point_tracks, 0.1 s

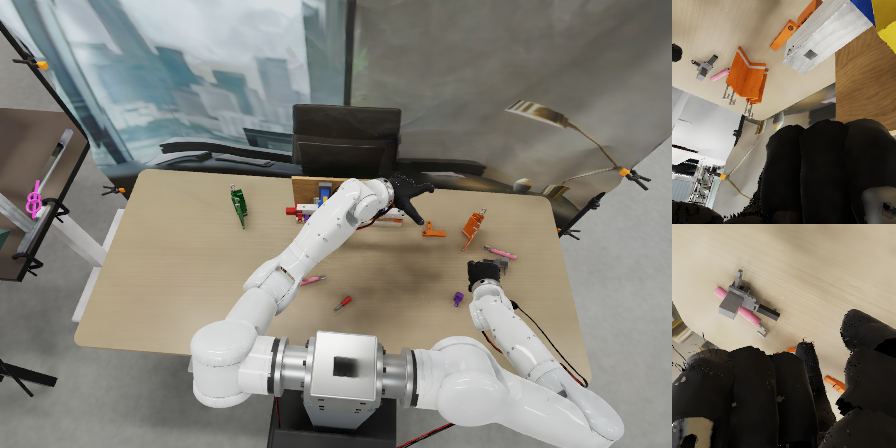R 448 175 1273, 4 40 91, -38 85 -36, 32, tips -26 -130 205, -20 -167 199, -21 -125 110, -6 -125 109, 8 -117 98. L 230 -47 1177, 53 66 54, 41 -75 51, 93, tips -69 79 201, -51 214 202, -19 123 108, -9 124 93, 8 116 92. Camera 1262, 2 -50 -86
0: (487.4, 267.4, 1.164)
1: (478.0, 271.6, 1.283)
2: (473.9, 286.2, 1.264)
3: (-0.026, -0.130, 0.205)
4: (-0.020, -0.167, 0.199)
5: (-0.021, -0.125, 0.110)
6: (-0.006, -0.125, 0.109)
7: (0.008, -0.117, 0.098)
10: (395.9, 178.9, 1.112)
11: (419.7, 194.4, 1.206)
12: (407.8, 222.3, 1.148)
13: (-0.069, 0.079, 0.201)
14: (-0.051, 0.214, 0.202)
15: (-0.019, 0.123, 0.108)
16: (-0.009, 0.124, 0.093)
17: (0.008, 0.116, 0.092)

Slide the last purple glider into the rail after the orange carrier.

0: (502.1, 276.5, 1.164)
1: (484.0, 276.5, 1.286)
2: (478.8, 291.4, 1.266)
4: (-0.019, -0.167, 0.199)
10: (395.9, 178.8, 1.112)
11: (419.7, 194.3, 1.206)
12: (407.7, 222.4, 1.148)
13: (-0.068, 0.079, 0.201)
14: (-0.050, 0.214, 0.202)
